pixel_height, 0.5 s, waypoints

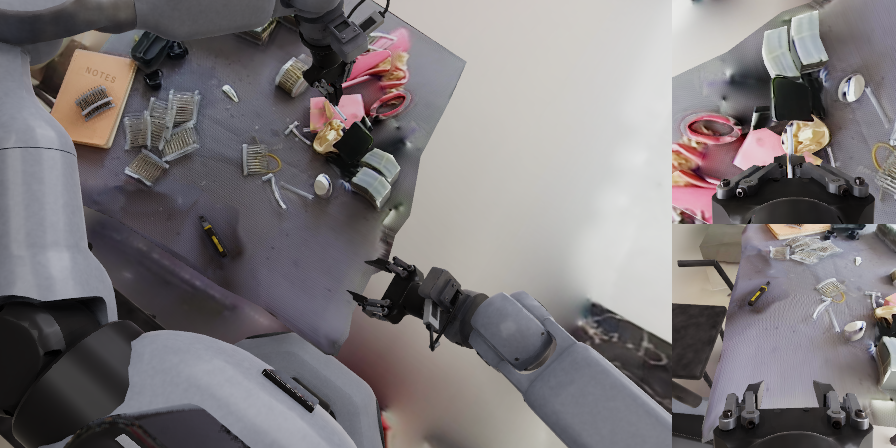R 40 870 157, -60 71 37, 53 0 85, 57. L -2 874 486, 9 99 -12, -79 0 -61, 5. Camera 970, 0 96 28, 100 0 0

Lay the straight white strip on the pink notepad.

R360278100500500500501 L348102040504512504495
